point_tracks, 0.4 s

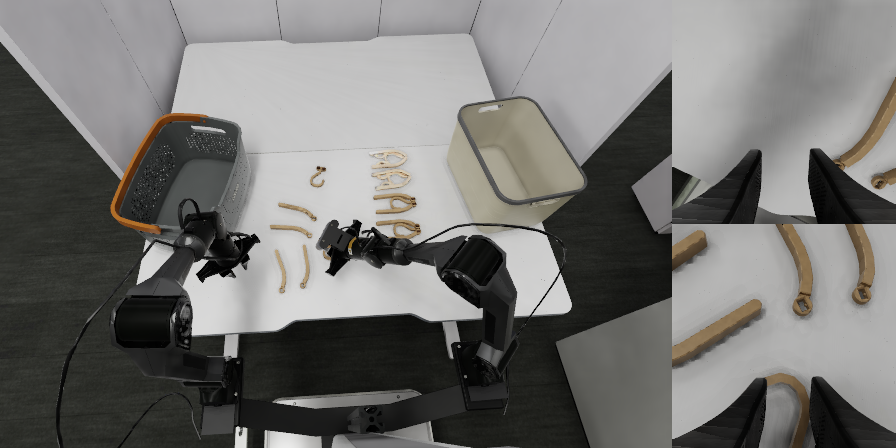R -15 62 1038, -50 1 86, 47 -84 28, 26. L -250 114 943, 7 50 86, 78 -57 27, 28. Camera 993, 0 -48 -88
0: (353.9, 248.0, 0.934)
1: (326.7, 253.1, 1.031)
2: (334.4, 239.2, 1.044)
10: (221.9, 247.9, 0.839)
11: (245.7, 263.4, 0.949)
12: (229.7, 274.7, 0.936)

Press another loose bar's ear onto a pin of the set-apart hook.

0: (342.9, 243.9, 0.907)
1: (319.2, 251.7, 1.008)
2: (322.1, 235.0, 1.015)
10: (221.9, 247.9, 0.839)
11: (245.7, 263.4, 0.949)
12: (229.6, 274.7, 0.936)
